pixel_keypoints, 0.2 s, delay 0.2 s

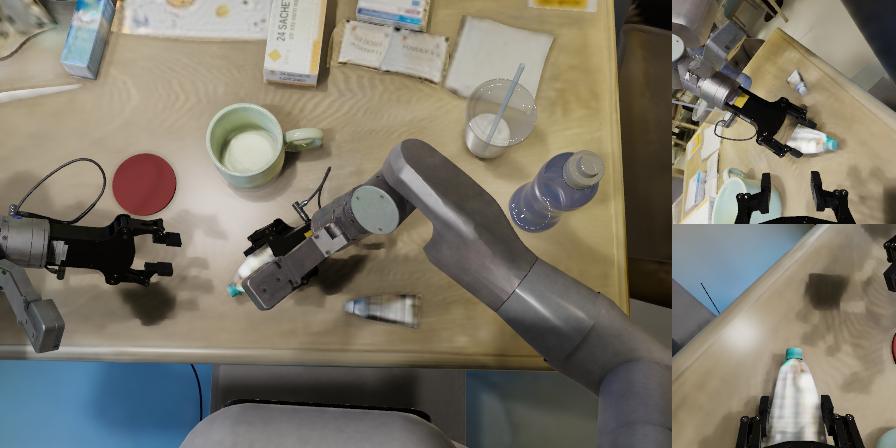R -90 54 1080, -60 35 72, -59 -80 -11, 50. L -209 37 989, 90 10 42, -33 78 53, 39. Camera 1109, 0 -20 -98

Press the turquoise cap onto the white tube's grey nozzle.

R480509523430578510422549522 L226532500324574501334515499
